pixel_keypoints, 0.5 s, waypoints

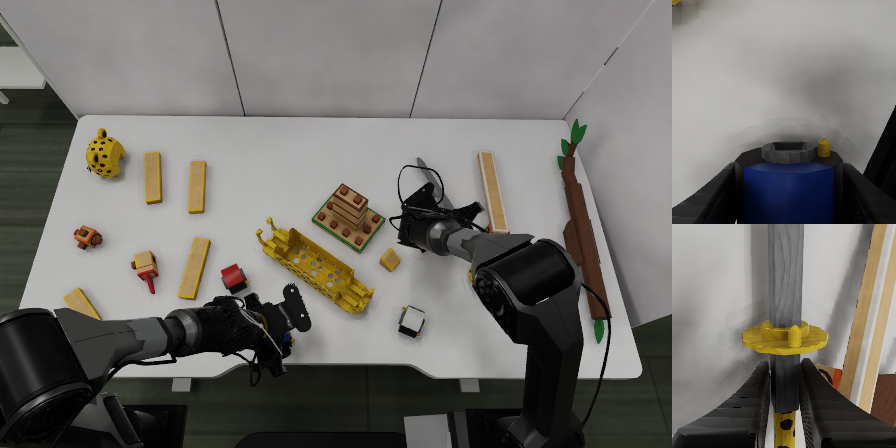R 260 8 912, 57 1 82, 67 -58 -46, 16. L -106 207 814, 21 31 93, 40 84 -37, 52. Camera 856, 2 -43 -90

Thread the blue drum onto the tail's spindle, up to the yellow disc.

R609494447625503451634494459 L417645457445666473439642455
